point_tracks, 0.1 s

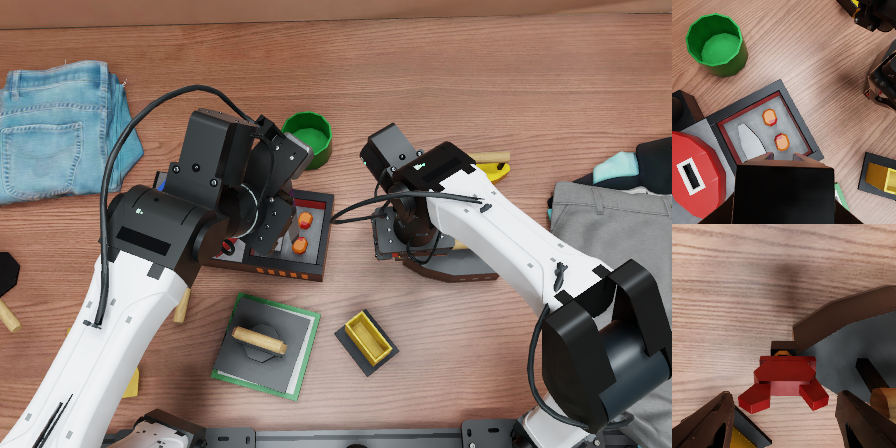R 103 34 842, 0 35 94, 100 -8 3, 54. L -72 -26 706, 34 -11 94, 80 56 -23, 21. Camera 893, 0 -34 -94
0: (415.5, 218.4, 0.729)
1: (380.1, 249.2, 0.840)
2: (429.7, 244.9, 0.843)
10: (229.1, 211.5, 0.594)
11: (291.4, 212.5, 0.701)
12: (266.0, 194.4, 0.711)

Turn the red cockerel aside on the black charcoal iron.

0: (413.3, 218.9, 0.740)
1: (379.6, 250.1, 0.851)
2: (429.0, 246.5, 0.852)
10: (229.3, 211.7, 0.594)
11: (291.1, 212.2, 0.701)
12: (266.7, 194.8, 0.710)
